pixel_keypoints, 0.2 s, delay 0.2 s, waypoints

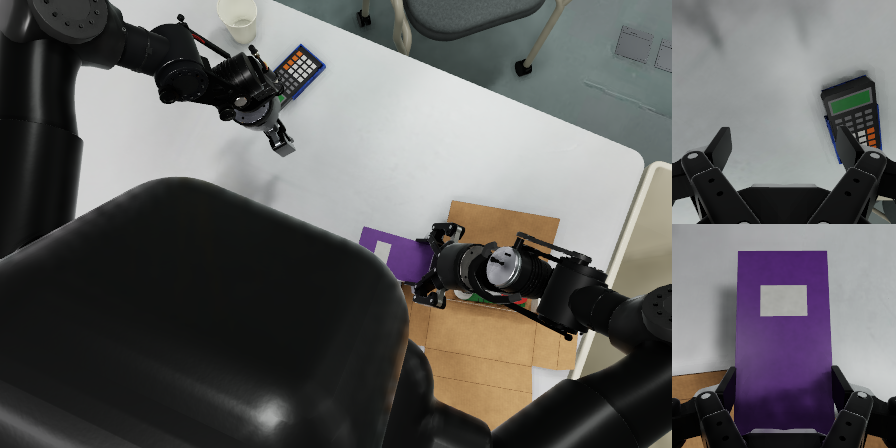R 143 70 961, -42 2 91, 29 -95 15, 76. L -108 -189 991, 16 0 99, -45 -89 7, 86. Camera 1047, 0 -16 -99

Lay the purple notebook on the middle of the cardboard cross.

R677626500624650501632584499 L409283569411273561451328557
